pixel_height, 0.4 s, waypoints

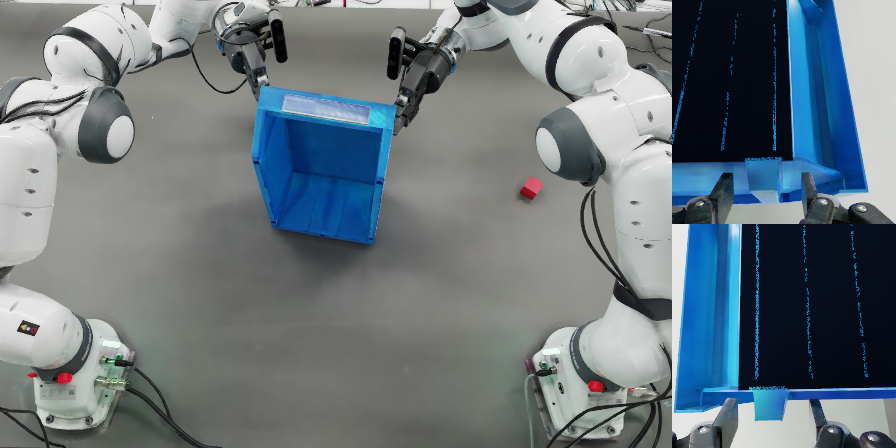R 110 864 588, -51 -2 -86, 1 100 -2, 51. L -135 858 630, 41 -3 -91, 0 -100 3, 50. Camera 1174, 0 92 40, 100 0 0

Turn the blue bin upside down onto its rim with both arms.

R394125311503502500449 L268106312504499500450
